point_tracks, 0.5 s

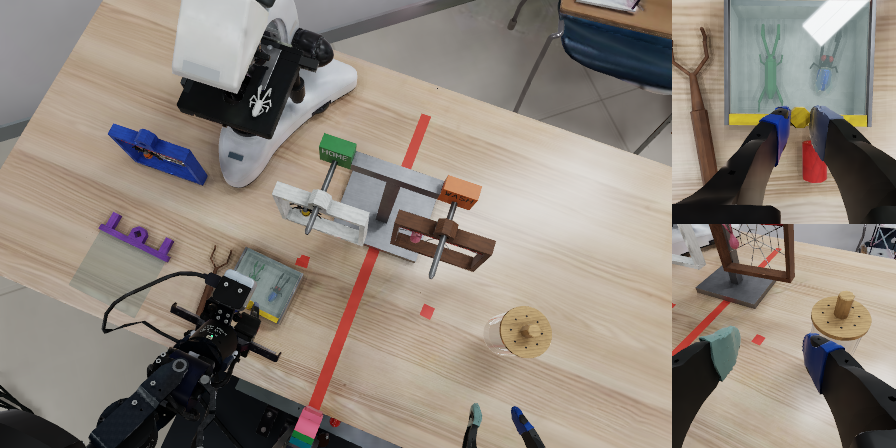R 194 230 610, -4 -86 50, 100 -3 2, 42. L -134 125 770, 25 -29 92, 91 41 -12, 13. Camera 820, 0 -26 -96
0: (516.8, 528.1, 0.550)
1: (470.2, 413.8, 0.609)
2: (520.7, 411.9, 0.611)
10: (211.5, 345.1, 0.660)
11: (258.6, 309.6, 0.768)
12: (239.5, 300.5, 0.772)

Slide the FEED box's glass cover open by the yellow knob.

0: (516.8, 527.9, 0.550)
1: (470.7, 413.6, 0.609)
2: (520.1, 411.7, 0.611)
10: (218.4, 331.5, 0.664)
11: (262.8, 297.6, 0.773)
12: (246.7, 289.9, 0.777)
